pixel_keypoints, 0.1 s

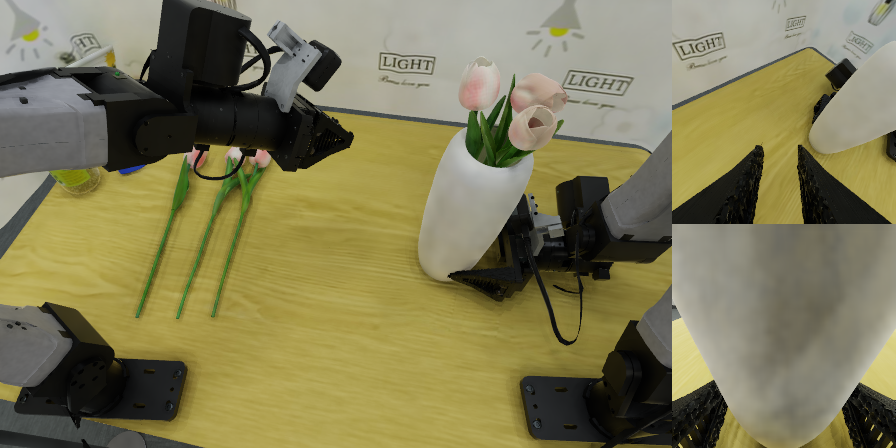R 173 34 576, -99 -3 13, 9 -83 55, 87. L 2 -111 498, 80 -2 60, 50 58 -65, 30. Camera 544, -3 -55 -84

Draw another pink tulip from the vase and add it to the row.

R708539500622582496617491492 L409350468526374374514333391
